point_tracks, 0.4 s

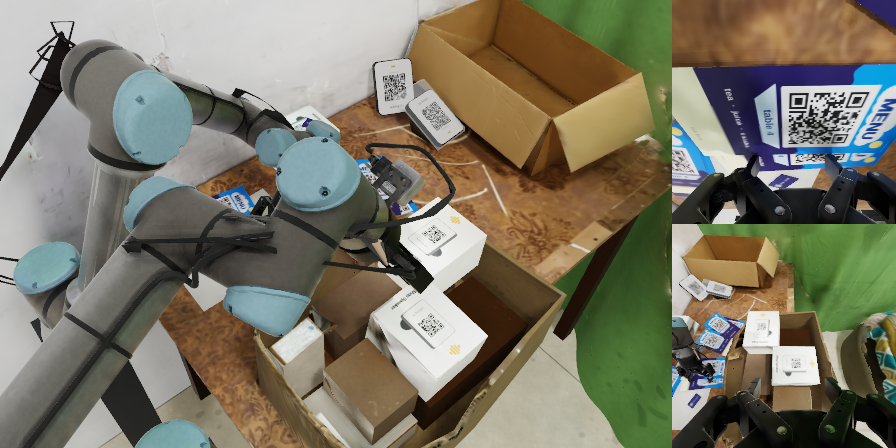R 84 52 865, 34 33 88, 65 59 -48, 87. L -162 61 1410, -45 82 37, 66 58 -48, 88. Camera 1126, 0 -65 -76
0: (371.1, 233.9, 0.760)
1: (370.2, 238.3, 0.891)
2: (423.8, 285.7, 0.839)
10: (286.9, 207.2, 1.366)
11: (279.5, 264.9, 1.385)
12: (251.0, 236.7, 1.436)

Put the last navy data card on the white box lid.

10: (259.7, 201.8, 1.286)
11: (264.0, 260.2, 1.329)
12: (235.1, 231.2, 1.381)
